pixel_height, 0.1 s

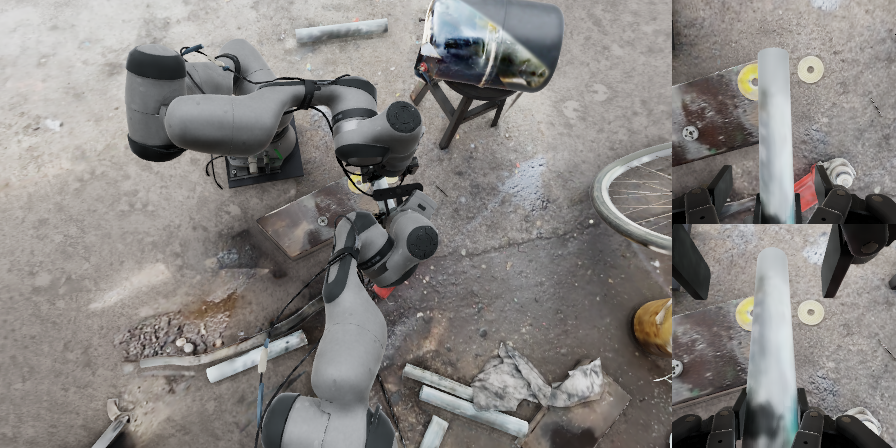R 146 1251 327, -8 90 42, 98 1 17, 43. L 131 1185 398, 1 100 -2, 98 0 18, 71. Camera 1465, 0 97 23, 100 0 0

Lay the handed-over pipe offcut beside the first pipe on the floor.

R389213213500500500460 L384183245484498497501
